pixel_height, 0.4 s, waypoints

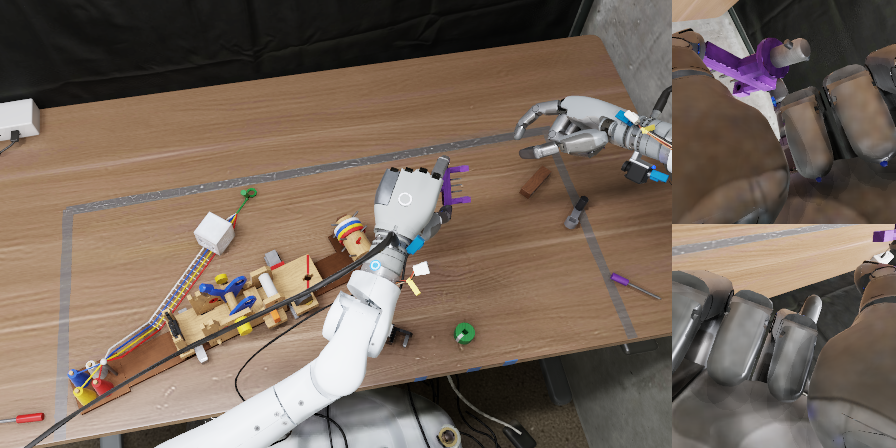R 298 830 578, -76 62 -20, -1 -33 -95, 32, tips -63 -142 233, -60 -184 233, -30 -145 134, -9 -147 131, 10 -153 122. L 169 877 527, 31 73 61, -10 -61 78, 58, tips -68 135 226, -68 206 227, -30 153 127, -9 155 123, 10 161 115. Camera 1131, 0 88 47, 100 0 0

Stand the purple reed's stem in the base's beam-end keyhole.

R508153294479506519499m500500500r500500500 L433179277508500503456i500500500r500500500
